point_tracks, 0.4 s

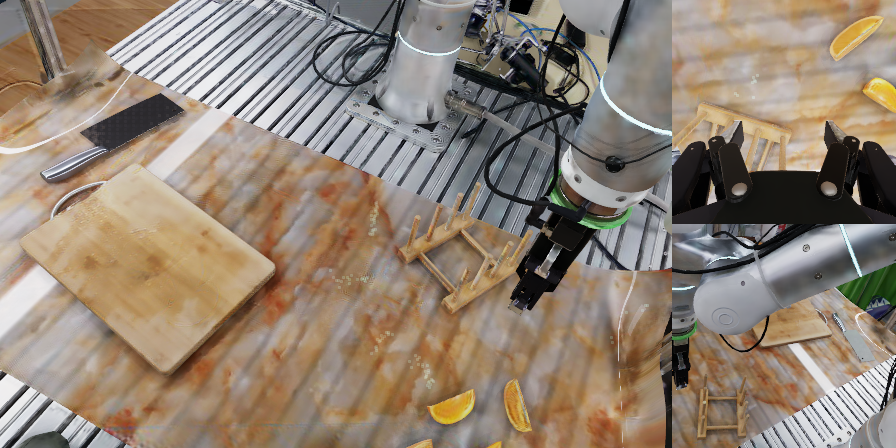R 262 89 771, -9 62 78, -57 61 -55, 72. Camera 771, 10 -61 -79
0: (563.0, 236.0, 0.677)
1: (539.4, 266.7, 0.796)
2: (514.2, 311.9, 0.746)

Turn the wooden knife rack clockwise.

0: (539.5, 185.8, 0.724)
1: (528.9, 227.5, 0.838)
2: (485.5, 254.0, 0.799)
